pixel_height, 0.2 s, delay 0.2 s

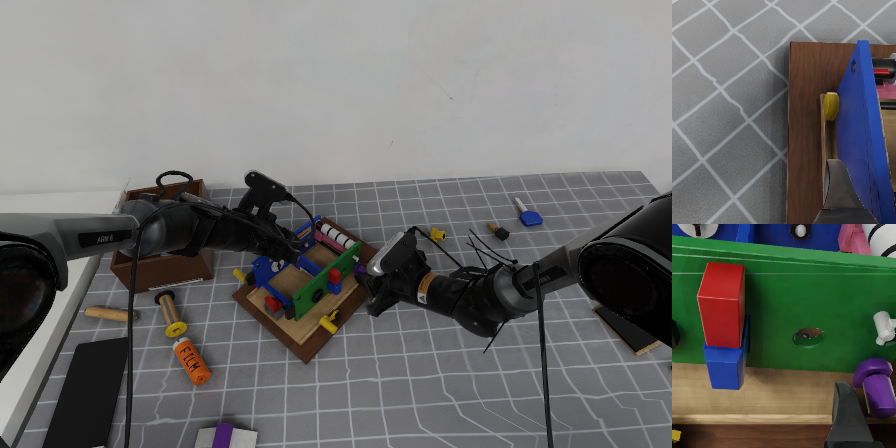R 38 564 376, -65 50 57, 66 1 75, 30. L -100 510 413, 43 77 47, 75 -2 -66, 27. Camera 597, -2 75 66, 100 3 0

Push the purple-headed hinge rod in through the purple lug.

R381277051505493497501 L289240087500500500501
